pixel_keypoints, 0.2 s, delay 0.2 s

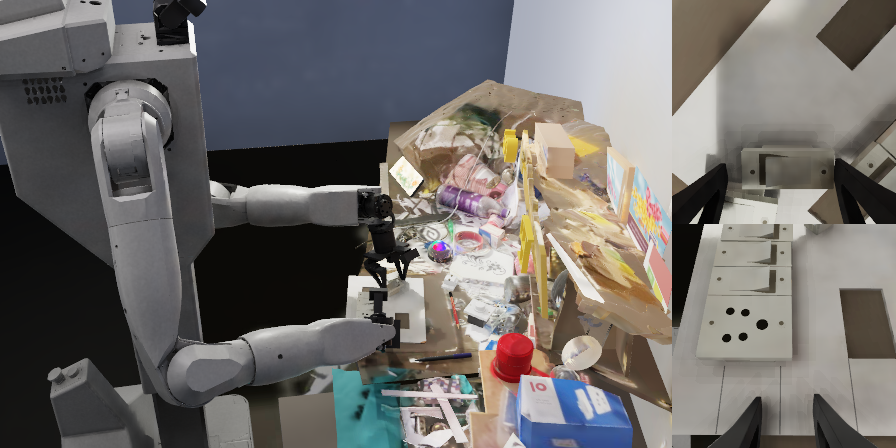R 99 263 1900, 4 16 99, 100 3 -5, 31. L 145 147 2034, 22 92 31, -78 36 -51, 66. Base. Camera 1307, 0 -83 -56

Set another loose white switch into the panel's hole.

R541665501532668501550669500 L547522499542597498570577500 B500500500
